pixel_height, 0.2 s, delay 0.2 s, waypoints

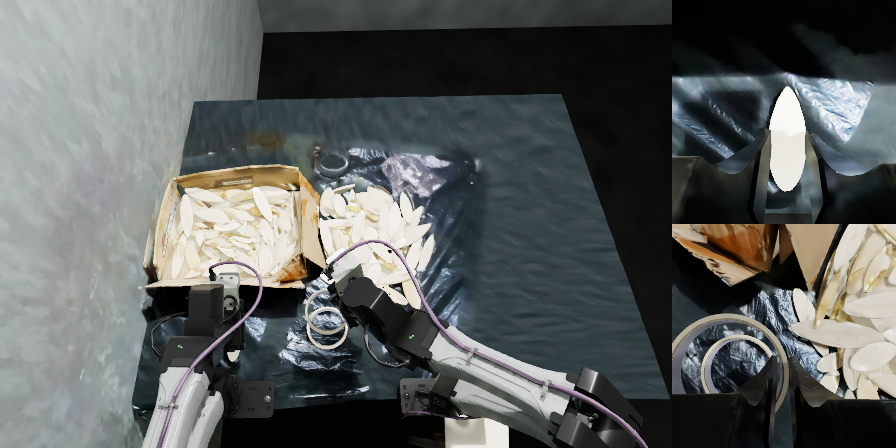R -2 812 240, -53 59 61, 76 1 65, 10. L -240 894 181, 0 89 46, 100 -1 1, 27. Camera 918, -1 89 45, 100 1 0

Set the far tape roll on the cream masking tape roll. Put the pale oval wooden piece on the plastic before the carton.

R342303093498503498490 L234332026501499500473
